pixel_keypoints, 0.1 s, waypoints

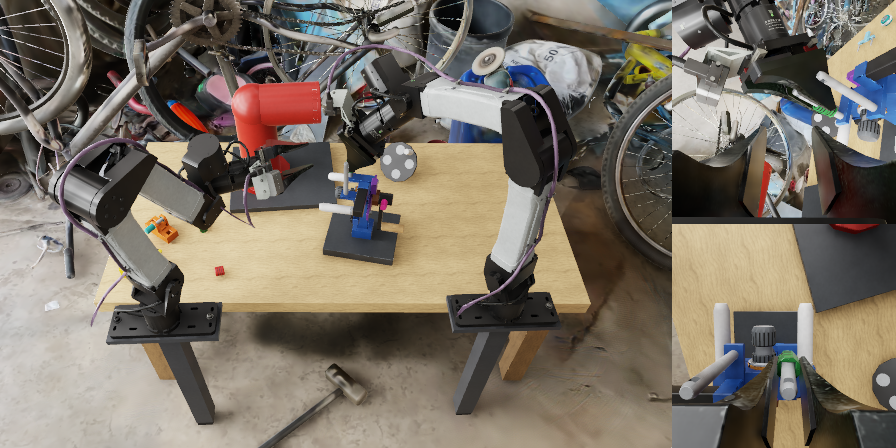R 32 -130 1171, -67 38 64, 20 -73 65, 18. L -61 -133 1088, 97 -23 5, 21 93 30, 39. Camera 1402, 0 -66 -75

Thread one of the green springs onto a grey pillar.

R556372507515419512518410502 L410420501472422500466374499
